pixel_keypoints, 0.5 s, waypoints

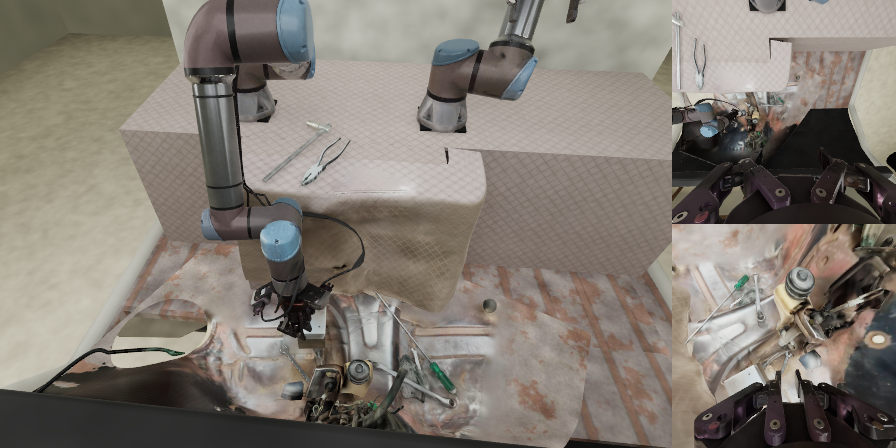R -81 266 967, 11 78 61, -51 57 -65, 24. L 348 -340 658, -3 95 30, 99 6 -10, 87. Camera 1113, 0 -71 -70

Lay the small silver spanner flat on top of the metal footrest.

R457666645472699627457715635 L718108500740201500670200500
